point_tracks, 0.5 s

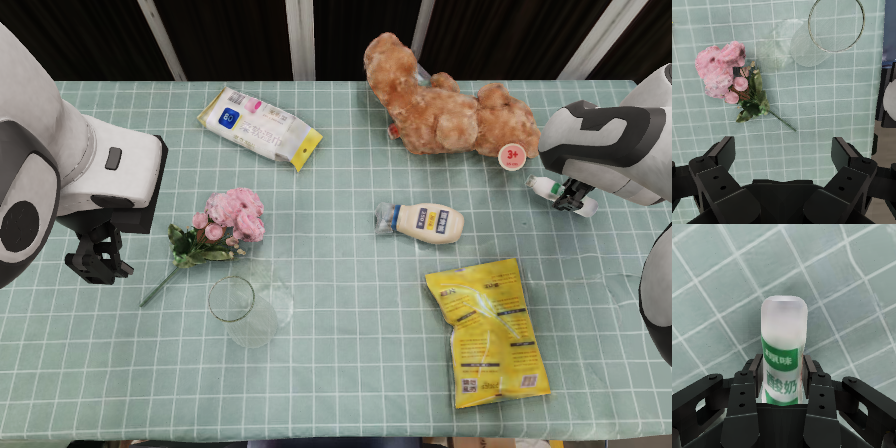R 441 -55 856, -1 38 93, -50 80 -33, 33. L -249 13 543, -3 38 93, -5 92 -38, 85. Camera 814, 2 -37 -93
0: (599.6, 164.0, 0.745)
1: (569.2, 184.8, 0.865)
2: (560.2, 206.2, 0.847)
10: (83.3, 190.2, 0.432)
11: (122.1, 275.8, 0.523)
12: (141.6, 195.6, 0.562)

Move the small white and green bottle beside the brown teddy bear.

0: (592.0, 170.8, 0.767)
1: (560.6, 194.9, 0.882)
2: (556.3, 205.0, 0.874)
